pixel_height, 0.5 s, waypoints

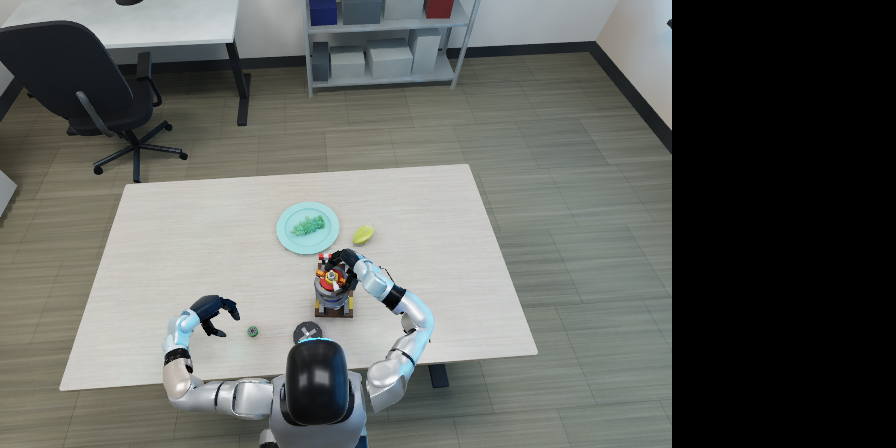R -22 1000 480, -86 33 -38, -32 21 92, 83, tips -59 33 110, -58 131 118, -62 49 36. L -325 1072 371, 50 81 -31, 51 2 86, 45, tips 4 54 125, 4 109 132, 42 42 54. Camera 1215, -1 83 56, 100 1 0

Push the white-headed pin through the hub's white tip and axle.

R332278224505501501498t500500500i500500500m500500500 L230326143500500500506t500501500i500499500m500500500
